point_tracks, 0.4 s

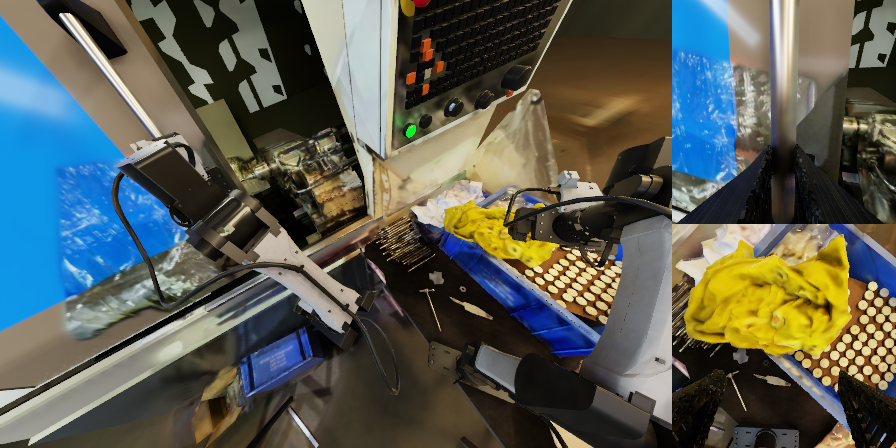R 451 23 420, 30 18 94, 93 18 -33, 94. L -296 -87 390, -64 -41 65, 75 -54 39, 20. Camera 733, -18 -59 -79
0: (590.1, 224.9, 0.307)
1: (506.8, 229.5, 0.439)
2: (572.4, 239.5, 0.401)
10: (204.0, 201.3, 0.312)
11: (203.4, 177.9, 0.398)
12: (183.6, 186.6, 0.383)

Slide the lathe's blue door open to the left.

0: (590.1, 224.9, 0.307)
1: (506.8, 229.5, 0.438)
2: (572.5, 239.5, 0.401)
10: (158.4, 216.5, 0.318)
11: (147.9, 205.2, 0.392)
12: (127.7, 214.4, 0.370)
